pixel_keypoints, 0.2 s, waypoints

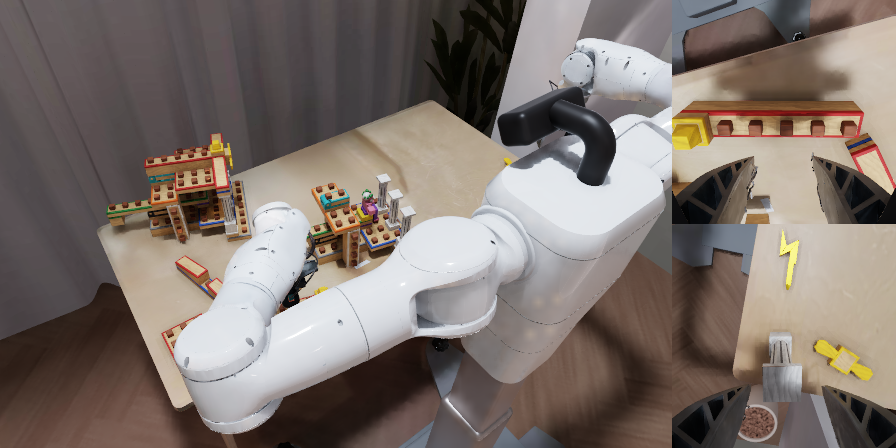R 584 -202 1353, 0 69 72, -71 -50 49, 51. L -115 143 1049, -8 50 86, -94 24 -23, 41. Camera 957, 0 -70 -71

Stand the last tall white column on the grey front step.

R726337503724402501699384504 L445564500431607499461593501
